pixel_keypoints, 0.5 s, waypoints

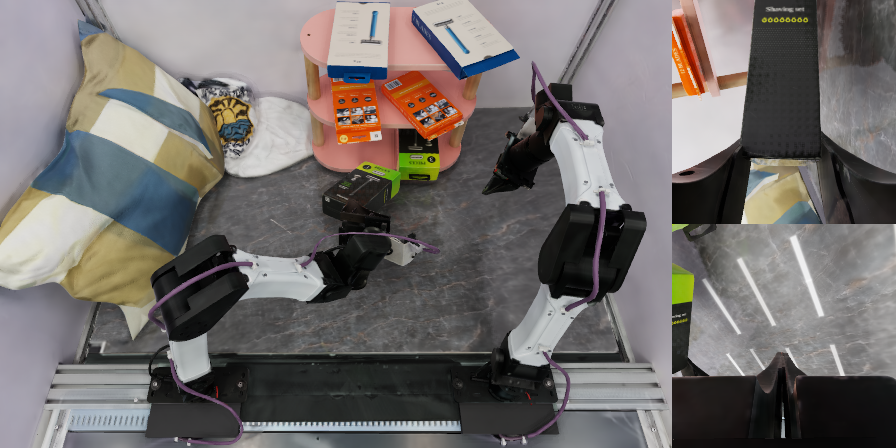R 322 -77 929, -26 24 94, 86 50 11, 0. L 39 -22 953, 24 -61 75, 2 78 63, 49. Camera 944, -3 -51 -86

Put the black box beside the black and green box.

R690415500648442500656449500 L521521511522465492522440492
